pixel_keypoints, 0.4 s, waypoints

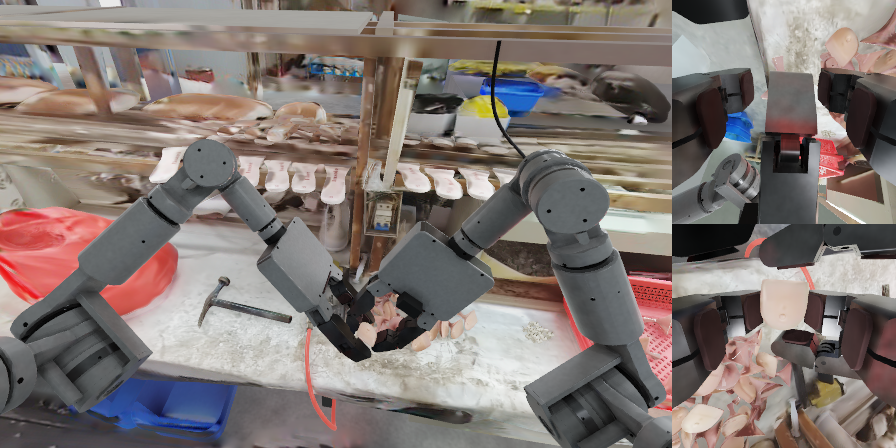R 59 234 673, -51 68 53, -81 -59 -3, 45. L 59 237 672, 59 76 27, 21 -47 86, 81. Base. Camera 701, 1 -80 -60

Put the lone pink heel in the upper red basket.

R572607471547668473523643473 L491604495528639491521690498 B500500500
